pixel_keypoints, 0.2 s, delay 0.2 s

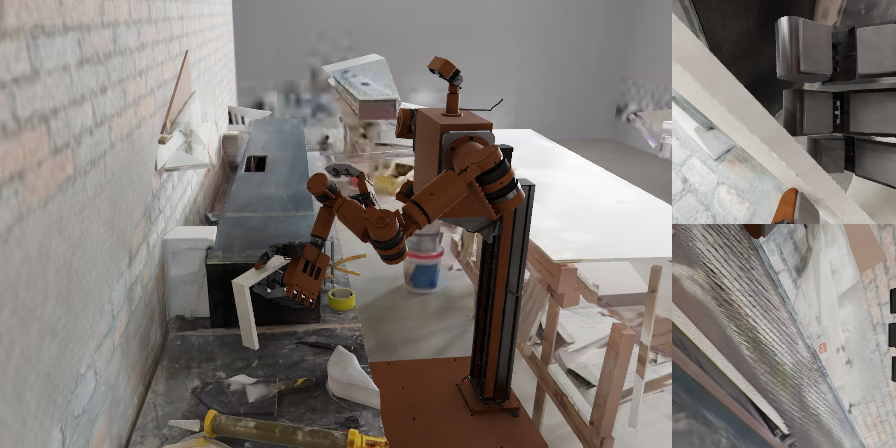R -7 -110 2389, -92 39 6, 8 34 -94, 114, tips -129 -30 147, -226 -162 111, -204 -195 108, -176 -221 95. L -217 137 1689, -80 -22 56, 5 90 43, 0, tips -140 68 119, -124 95 116, -76 94 94, -45 108 78. Camera 960, 0 -94 -34

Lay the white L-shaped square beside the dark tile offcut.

R525442500t500500500i501500501m500500500r500500500 L422563452402557470402546474t500500500i500500500m500500501r500500500
